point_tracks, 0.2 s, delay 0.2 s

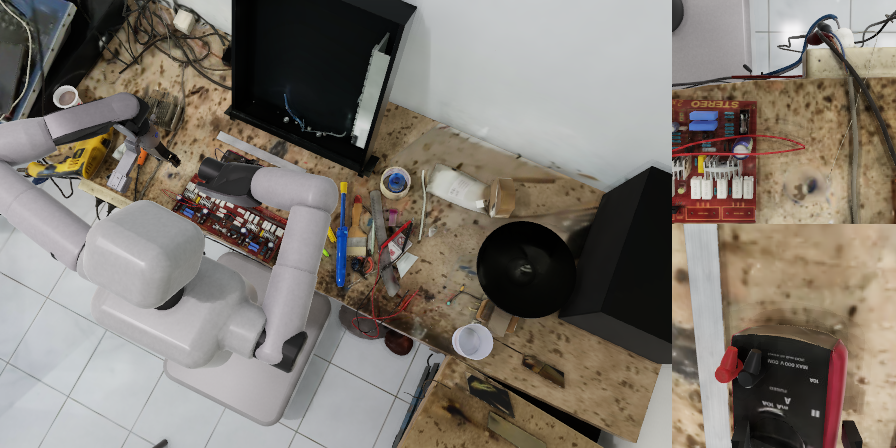R -245 -138 1521, 14 -7 99, -40 91 12, 58. L -462 -173 1430, 0 26 97, -90 -42 11, 44. Camera 1482, 0 -25 -97
0: (238.1, 175.6, 1.403)
1: (256.8, 164.1, 1.516)
2: (246.5, 188.8, 1.526)
10: (151.7, 142.8, 1.314)
11: (156.5, 155.8, 1.434)
12: (177.0, 165.4, 1.427)

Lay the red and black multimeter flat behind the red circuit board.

0: (238.5, 176.2, 1.408)
1: (255.9, 167.4, 1.522)
2: (248.0, 186.5, 1.530)
10: (151.7, 142.8, 1.314)
11: (156.4, 155.8, 1.434)
12: (177.2, 165.5, 1.427)
